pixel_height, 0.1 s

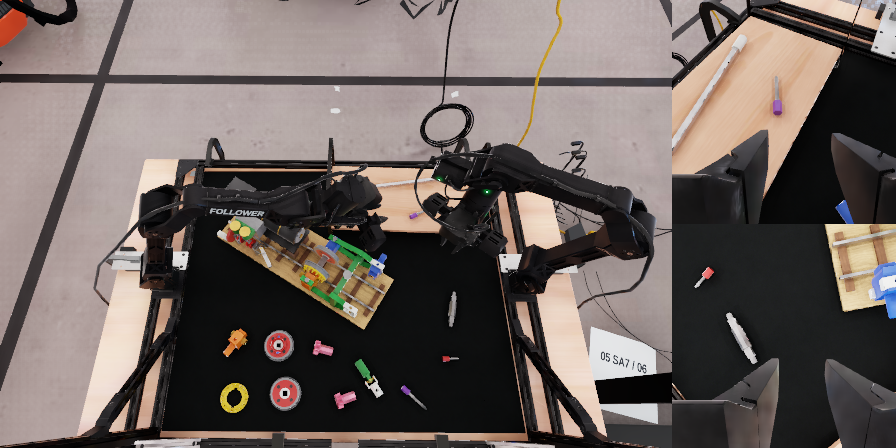R 239 823 319, -24 90 -36, -74 7 66, 24. L 97 845 413, 75 59 30, 40 -4 -92, 32. Camera 1043, -1 91 41, 100 1 0

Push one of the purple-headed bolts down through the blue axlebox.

R449246219500500500499 L384212188499499502499
